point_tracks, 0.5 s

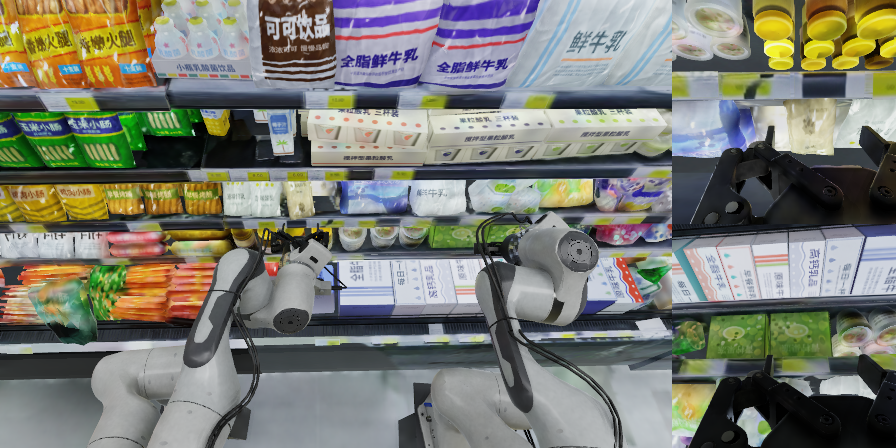R 414 64 975, 2 5 100, -100 -3 3, 87. L -95 5 1031, -2 -54 84, -100 0 -2, 88. Camera 1462, 2 -52 -85
0: (517.9, 249.6, 0.855)
1: (517.7, 249.5, 0.973)
2: (475.8, 248.3, 0.976)
10: (298.3, 252.6, 0.930)
11: (281.4, 225.8, 1.029)
12: (320.9, 226.0, 1.032)

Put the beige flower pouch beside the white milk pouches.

10: (294.2, 259.0, 0.913)
11: (276.6, 231.5, 1.012)
12: (316.8, 230.8, 1.016)
